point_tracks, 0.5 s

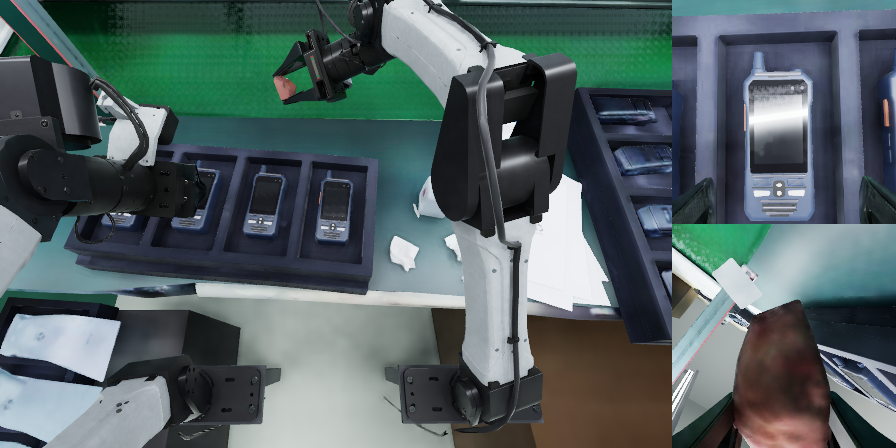R -85 -235 538, -88 20 43, 32 91 25, 42. L -233 -53 455, 5 -10 99, 99 10 -4, 71. Camera 546, 1 -40 -92
0: (349.3, 57.1, 0.487)
1: (279.5, 67.9, 0.531)
2: (292.7, 105.2, 0.546)
10: (112.3, 186.3, 0.336)
11: (205.9, 190.5, 0.454)
12: (144.3, 184.8, 0.457)

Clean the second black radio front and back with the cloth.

0: (349.7, 45.0, 0.460)
1: (279.5, 68.8, 0.506)
2: (283.8, 81.7, 0.511)
10: (118.0, 191.9, 0.340)
11: (209.0, 195.0, 0.458)
12: (147.1, 189.4, 0.461)
